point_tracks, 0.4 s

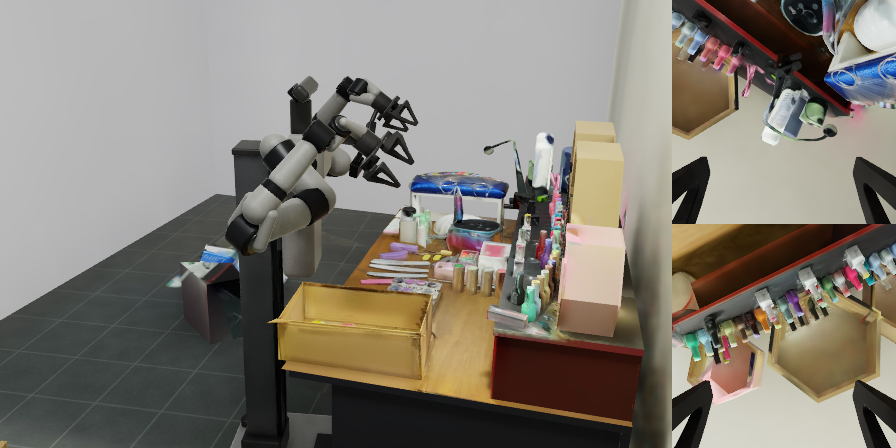R 162 -126 1762, 78 62 12, 42 -65 63, 89. L 225 -302 2230, 79 60 13, -22 8 97, 90. Base. Camera 890, 0 -94 -34
0: (364.4, 140.8, 1.748)
1: (394.4, 186.0, 1.727)
2: (410.7, 158.6, 1.796)
10: (378.8, 101.1, 2.215)
11: (403.8, 129.1, 2.284)
12: (415.3, 121.5, 2.177)
base: (0.000, 0.000, 0.000)

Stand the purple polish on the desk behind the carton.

0: (364.4, 140.8, 1.748)
1: (394.4, 185.9, 1.727)
2: (410.6, 158.6, 1.796)
base: (0.019, 0.006, 0.009)
